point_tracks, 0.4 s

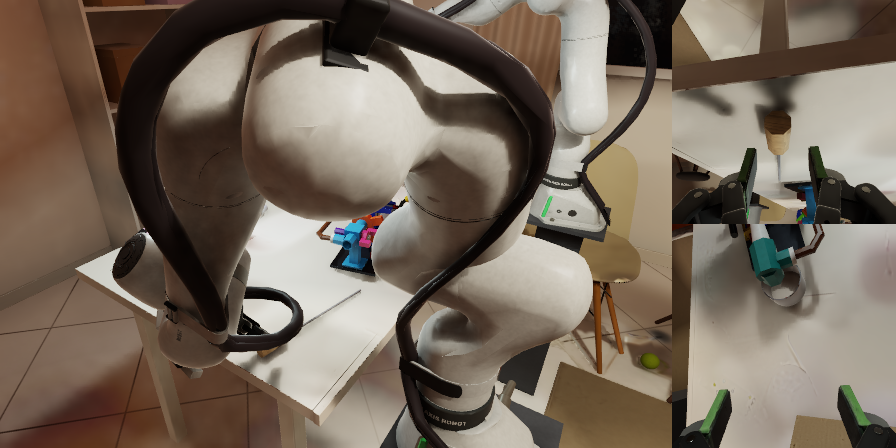R 198 -277 1420, -3 100 -6, -80 1 60, 86. L -148 218 839, 39 52 76, -74 -31 59, 44. Camera 642, -1 -88 -48
0: (396.5, 105.0, 1.428)
1: (410.2, 138.3, 1.389)
2: (382.0, 142.5, 1.452)
10: (224.3, 313.2, 0.748)
11: (250.4, 327.6, 0.858)
12: (271.1, 342.8, 0.820)

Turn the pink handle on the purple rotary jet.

0: (396.6, 105.0, 1.428)
1: (410.2, 138.3, 1.389)
2: (382.0, 142.5, 1.452)
10: (215.4, 285.6, 0.709)
11: (244.5, 305.2, 0.819)
12: (265.6, 320.1, 0.780)
